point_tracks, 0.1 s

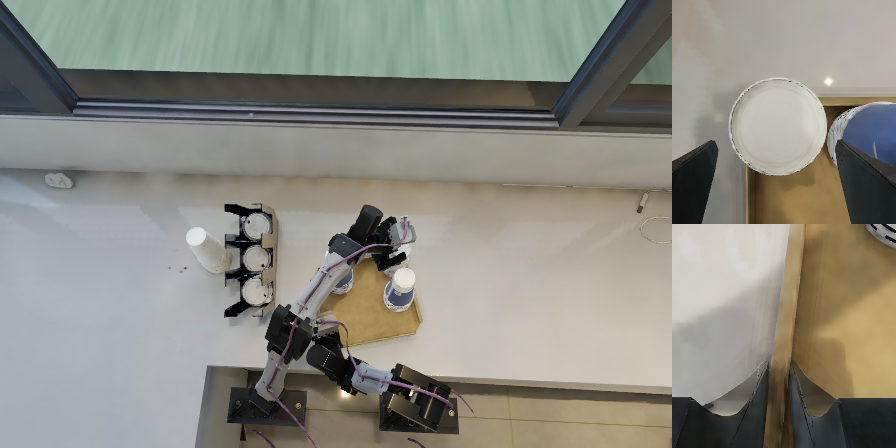R -45 319 1318, -30 -57 77, 95 -26 18, 13. L 173 76 1260, 80 8 59, 19 91 -38, 75. Camera 1362, -2 -39 -92
0: (332.6, 360.3, 1.226)
1: (316.1, 330.1, 1.315)
2: (326.3, 326.9, 1.321)
10: (363.9, 247.9, 1.189)
11: (399.2, 265.4, 1.242)
12: (391.4, 235.0, 1.278)

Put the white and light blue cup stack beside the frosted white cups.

0: (332.6, 360.3, 1.226)
1: (318.0, 329.5, 1.316)
2: (324.3, 327.5, 1.320)
10: (368.9, 249.9, 1.209)
11: (403.5, 266.6, 1.262)
12: (394.9, 237.1, 1.300)
